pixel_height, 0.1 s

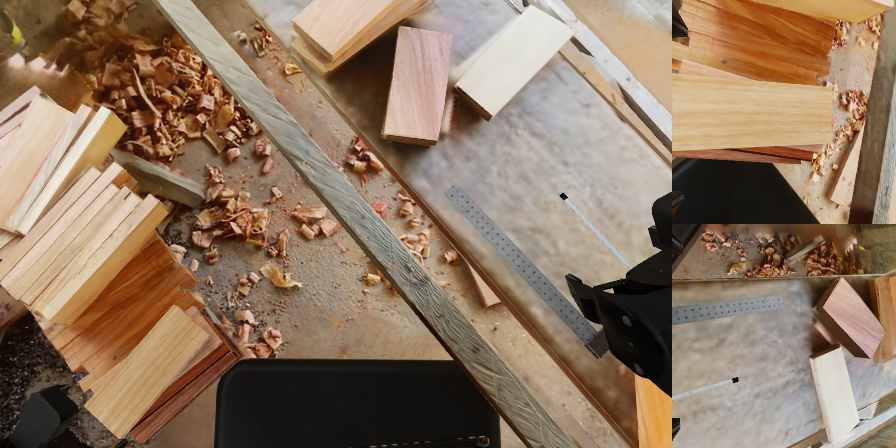R 307 714 124, -28 82 50, 87 0 49, 105. L -337 934 -68, 33 86 38, 77 -1 -64, 105. Camera 1119, 0 98 22, 100 0 0

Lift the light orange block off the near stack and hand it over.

R603254405 L110405165500500500500
